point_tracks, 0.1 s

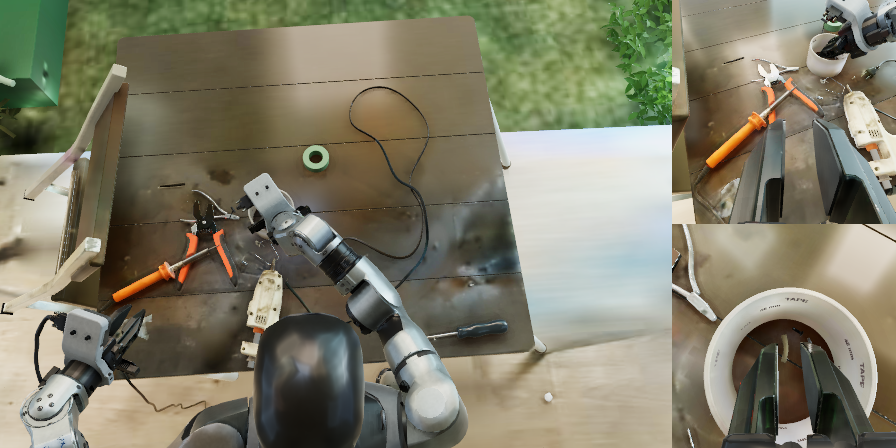R -123 -27 1006, -34 -27 90, 83 -54 15, 13. L -294 130 771, 31 -60 74, 94 32 -14, 16. Camera 976, -1 -31 -95
0: (287.0, 227.2, 0.897)
1: (263.5, 214.7, 1.003)
2: (278.3, 205.4, 1.008)
10: (78.2, 380.7, 0.682)
11: (144.9, 317.8, 0.769)
12: (122.7, 309.1, 0.774)

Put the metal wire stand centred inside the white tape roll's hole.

0: (289.3, 227.6, 0.871)
1: (264.5, 216.8, 0.977)
2: (278.7, 206.5, 0.982)
10: (98.3, 363.6, 0.715)
11: (165.4, 306.7, 0.795)
12: (145.3, 295.6, 0.800)
